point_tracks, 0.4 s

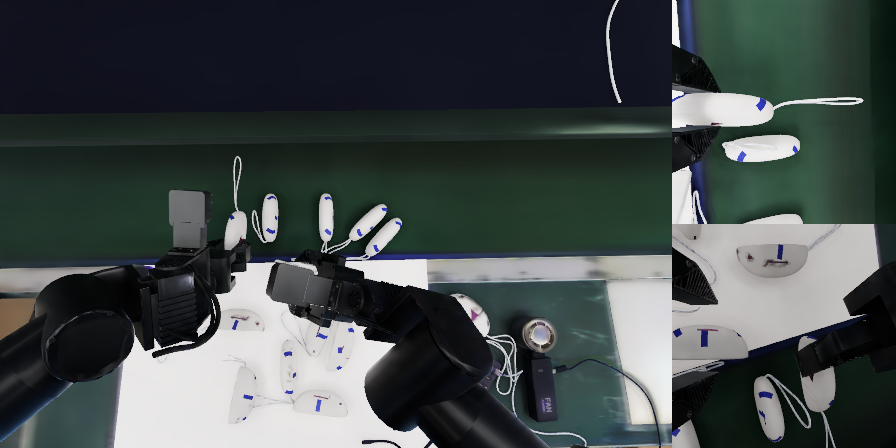R -68 101 663, -51 -1 86, 24 -96 14, 61. L -191 42 685, 2 -20 98, 100 5 -1, 30. Camera 752, 2 -20 -98
0: (331.4, 290.8, 0.560)
1: (292.3, 302.3, 0.657)
2: (303.7, 258.2, 0.668)
10: (210.2, 266.9, 0.567)
11: (246.4, 247.2, 0.685)
12: (219.9, 245.7, 0.685)

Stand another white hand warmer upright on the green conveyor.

0: (330.4, 280.4, 0.564)
1: (291.4, 295.8, 0.660)
2: (305.4, 252.2, 0.676)
10: (211.7, 261.4, 0.570)
11: (241.4, 240.0, 0.687)
12: (220.5, 240.5, 0.686)
